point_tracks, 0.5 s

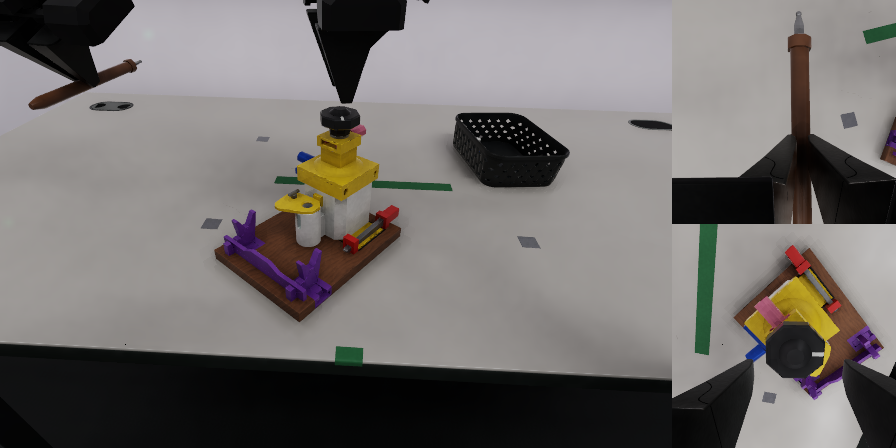R 4 -146 373, -2 80 60, 15 59 -79, 56. L -267 -156 381, 11 48 87, 96 18 -22, 11. Camera 301, 2 -80 -60
0: (343.7, -67.0, 0.301)
1: (334.8, 72.7, 0.403)
2: (346.7, 93.8, 0.343)
10: (-29.9, -55.3, 0.277)
11: (94.7, 77.1, 0.378)
12: (71.6, 74.4, 0.385)

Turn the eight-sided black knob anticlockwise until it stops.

0: (343.1, -35.2, 0.314)
1: (335.0, 92.1, 0.417)
2: (345.8, 115.9, 0.356)
10: (-29.7, -55.5, 0.277)
11: (90.6, 76.6, 0.379)
12: (75.4, 74.8, 0.384)
